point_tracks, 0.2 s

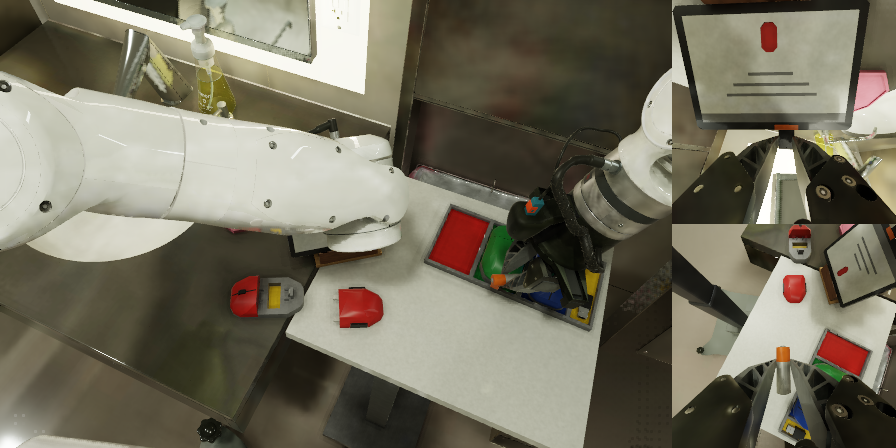R 216 66 617, -34 53 77, -3 -83 56, 14. L -23 -85 767, -16 -18 97, -98 18 -12, 17. Camera 705, 0 -57 -83
0: (578.5, 226.2, 0.525)
1: (512.1, 289.5, 0.608)
2: (506.2, 265.6, 0.627)
10: (332.7, 176.2, 0.651)
11: (309.4, 171.2, 0.765)
12: (332.7, 167.2, 0.770)

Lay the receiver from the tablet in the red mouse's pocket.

0: (578.5, 226.5, 0.525)
1: (511.0, 284.8, 0.612)
2: (507.4, 270.6, 0.623)
10: (333.7, 181.7, 0.651)
11: (314.7, 170.0, 0.764)
12: (327.3, 167.8, 0.767)
